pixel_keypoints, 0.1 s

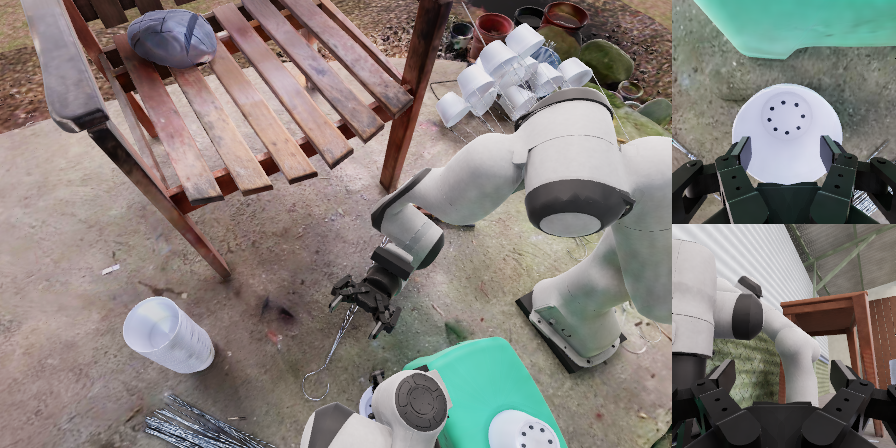R 31 190 724, -50 39 -78, -82 -51 27, 85. L 98 383 768, -4 47 88, 33 84 -43, 62. Camera 969, 0 -48 -88

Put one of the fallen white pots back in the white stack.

R541597500539669499493621501 L556771514556804513542747510
